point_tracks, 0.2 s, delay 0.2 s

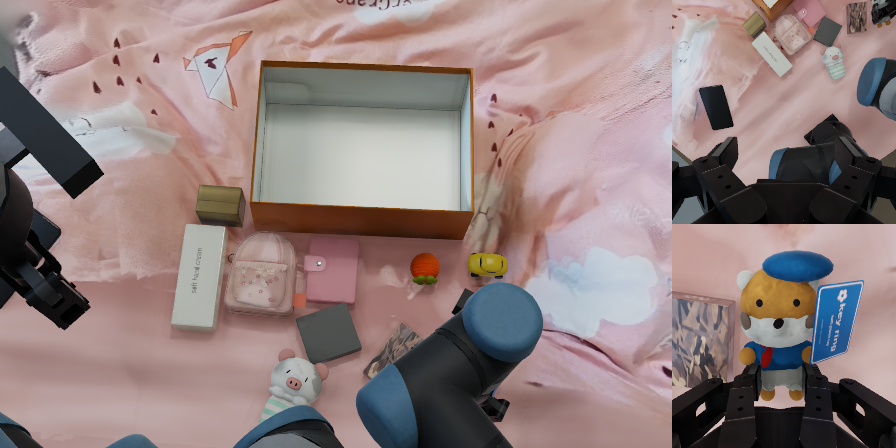R 135 225 1027, -9 47 88, 86 48 -16, 32. L -235 32 634, 0 33 95, 70 67 -23, 85. Camera 1071, 0 -33 -94
0: (464.1, 372.7, 0.922)
1: (424.1, 391.1, 1.031)
2: (460.3, 412.3, 1.023)
10: (-29.7, 212.3, 0.521)
11: (77.2, 311.4, 0.622)
12: (-5.3, 219.4, 0.646)

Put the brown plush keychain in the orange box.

0: (467.0, 291.7, 0.847)
1: (439.5, 330.7, 0.953)
2: (456.4, 335.6, 0.951)
10: (-29.6, 212.1, 0.521)
11: (77.2, 311.4, 0.622)
12: (-5.3, 219.4, 0.646)
